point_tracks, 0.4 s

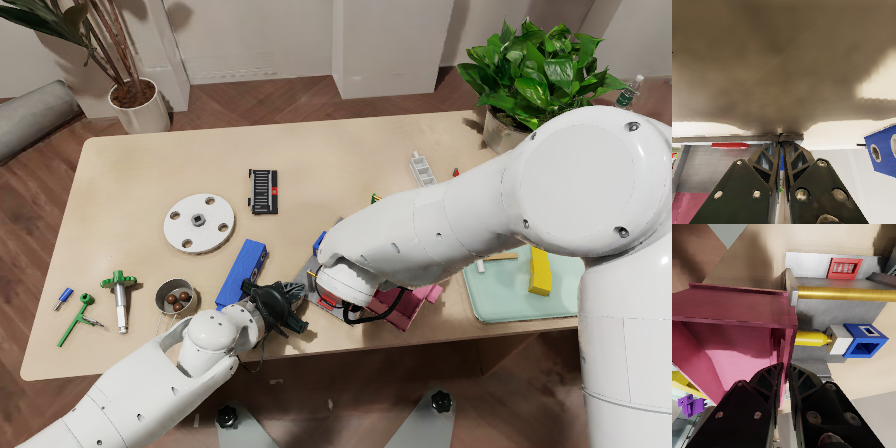R 86 73 808, 24 13 96, -86 -43 27, 4. L -69 123 868, 49 -26 84, -81 -50 31, 0. Camera 816, 0 -53 -85
0: (372.1, 260.3, 0.692)
1: (388.0, 266.3, 0.805)
2: (376.6, 260.4, 0.811)
10: (263.6, 311.7, 0.767)
11: (297.4, 283.4, 0.871)
12: (305.3, 288.9, 0.865)

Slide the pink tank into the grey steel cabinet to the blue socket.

0: (373.0, 260.1, 0.693)
1: (386.9, 265.6, 0.806)
2: (377.2, 260.9, 0.811)
10: (263.9, 312.8, 0.768)
11: (297.6, 284.9, 0.872)
12: (305.4, 290.4, 0.866)
